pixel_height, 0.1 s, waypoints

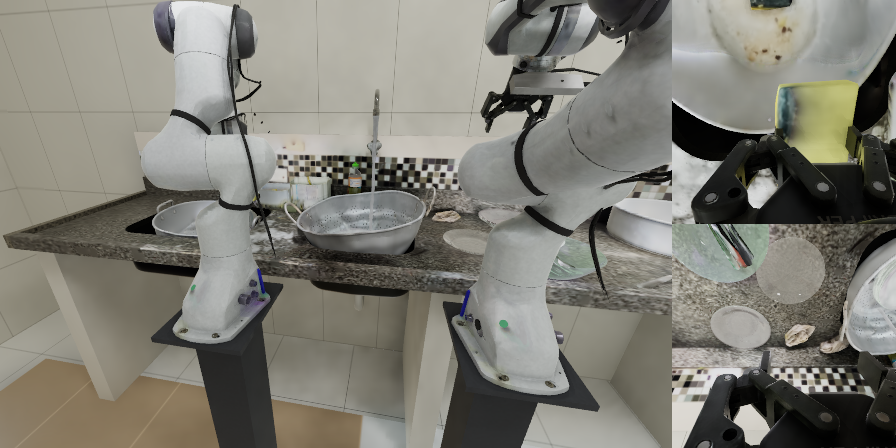R 460 55 813, 8 89 45, -98 -1 18, 88. L -396 340 1169, 0 100 4, 36 -4 93, 61. Camera 628, 0 37 93, 100 0 0

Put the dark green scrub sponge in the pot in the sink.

L233203263501502498459
